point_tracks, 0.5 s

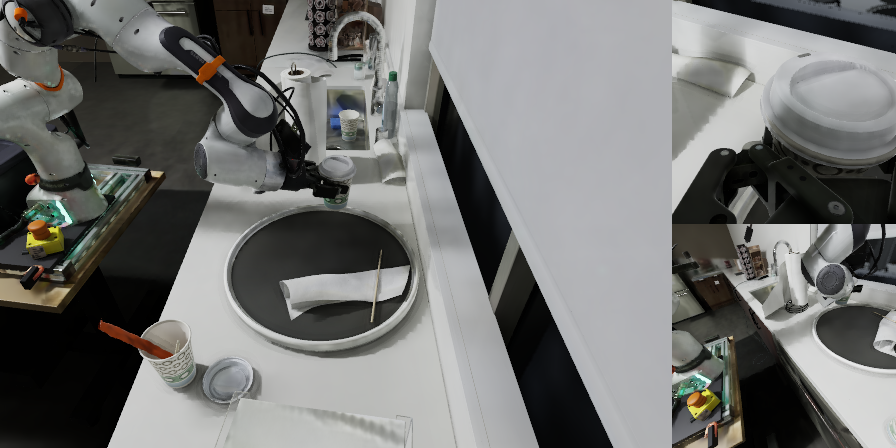R 7 -104 1060, 81 7 58, 45 56 -70, 77. Camera 755, 0 -77 -64
0: (296.6, 175.3, 0.991)
1: (330.0, 172.4, 1.094)
2: (347.8, 191.7, 1.026)

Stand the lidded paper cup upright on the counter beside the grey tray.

0: (293.3, 172.6, 0.990)
1: (326.3, 170.1, 1.094)
2: (344.1, 189.7, 1.029)
